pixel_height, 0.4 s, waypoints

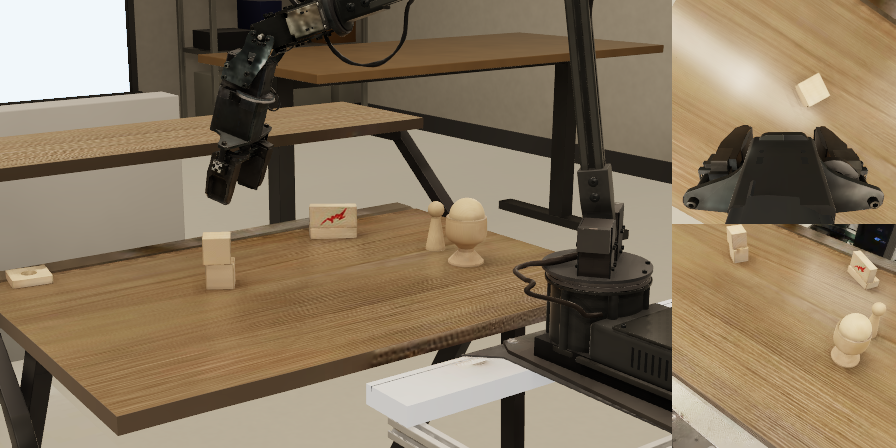R -105 236 1077, -25 96 15, 40 -4 92, 50. Camera 366, 0 25 97, 100 1 0

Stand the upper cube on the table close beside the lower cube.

R218203096492453472500
